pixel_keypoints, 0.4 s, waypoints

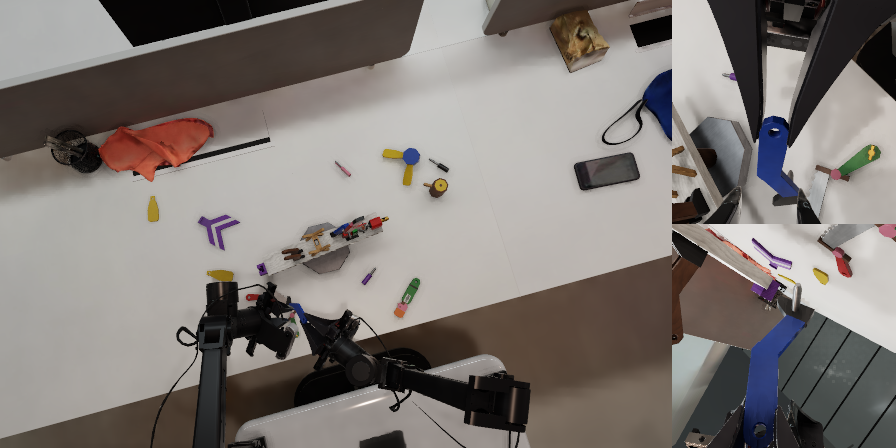R -67 219 1193, -77 -55 33, -42 82 38, 17. L -112 203 1182, 64 0 77, -34 90 28, 30. Camera 1353, 0 -16 -99

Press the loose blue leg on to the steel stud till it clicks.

R512694500472639503470649497 L410646499447648502457620496
